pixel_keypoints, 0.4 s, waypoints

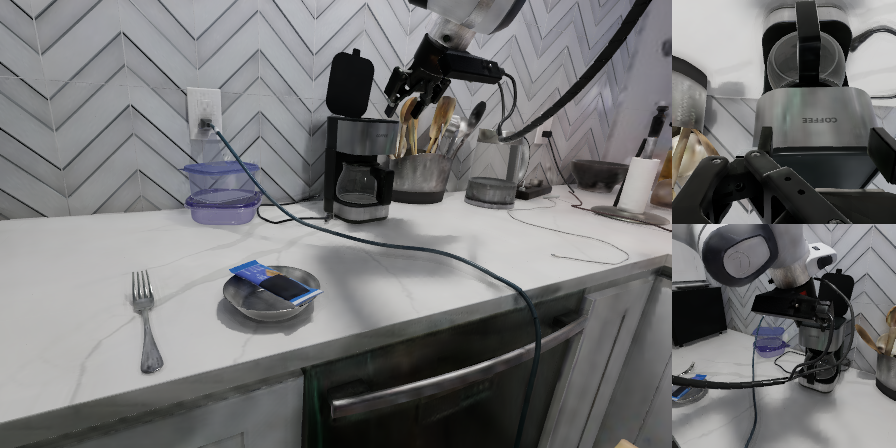R 146 -243 777, -35 61 71, -86 10 -51, 67. Camera 269, 5 -95 -31

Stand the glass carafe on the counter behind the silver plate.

R592330534577399523551400522
